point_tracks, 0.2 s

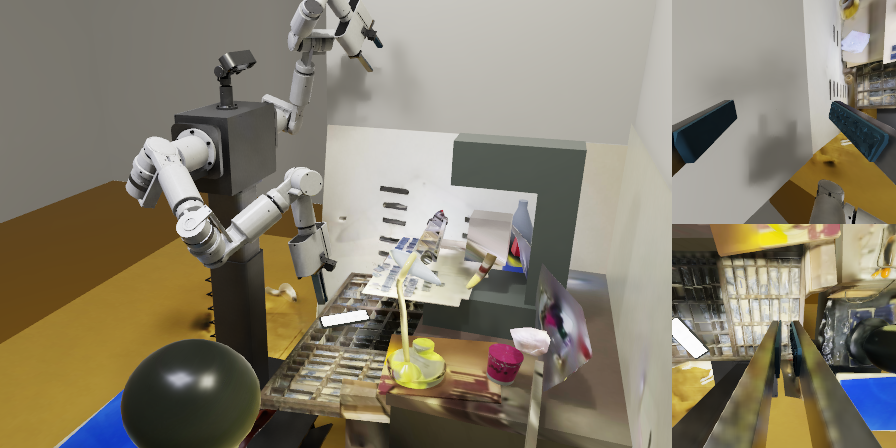R -35 190 1519, 19 94 26, -35 32 -88, 8. L 126 -555 1955, 51 48 71, -34 88 -35, 94. Camera 742, 0 -94 -34
0: (312.7, 254.5, 1.487)
1: (324.2, 295.7, 1.531)
2: (320.2, 300.4, 1.507)
10: (356.3, 30.4, 1.869)
11: (368.4, 69.8, 1.935)
12: (379.4, 43.0, 1.975)

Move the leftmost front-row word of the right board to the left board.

0: (313.0, 253.7, 1.489)
1: (324.5, 295.0, 1.533)
2: (320.8, 299.3, 1.510)
10: (373.4, 54.8, 1.855)
11: (382.8, 93.1, 1.930)
12: (397.2, 64.9, 1.957)
